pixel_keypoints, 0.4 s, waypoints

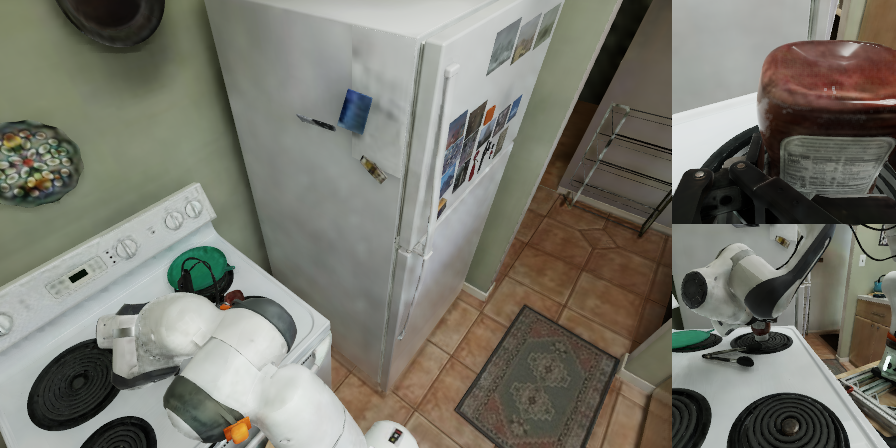R -257 254 1027, 86 0 52, 40 62 -67, 88. Camera 965, -2 -72 -70

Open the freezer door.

R350631458393599465402648457
